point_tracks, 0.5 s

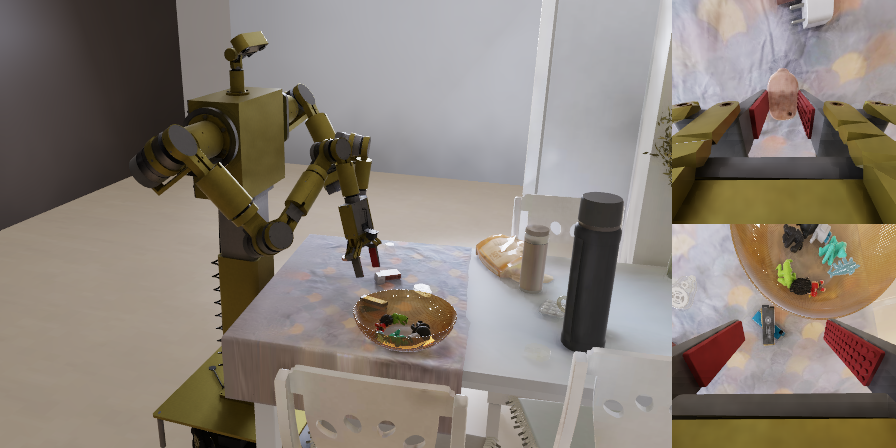R 90 132 1800, 22 96 15, -54 25 -81, 82. L 46 95 2043, -12 94 33, 10 34 -94, 31. Camera 871, 0 -94 -34
0: (359.1, 230.1, 1.782)
1: (377.4, 266.3, 1.840)
2: (359.1, 277.5, 1.759)
10: (355.8, 218.2, 2.004)
11: (351.7, 257.2, 2.019)
12: (349.8, 250.9, 2.067)

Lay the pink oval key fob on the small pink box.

0: (359.1, 230.1, 1.782)
1: (377.5, 266.2, 1.841)
2: (359.0, 277.5, 1.758)
10: (381.5, 224.4, 2.004)
11: (375.7, 262.5, 2.026)
12: (376.5, 256.7, 2.069)
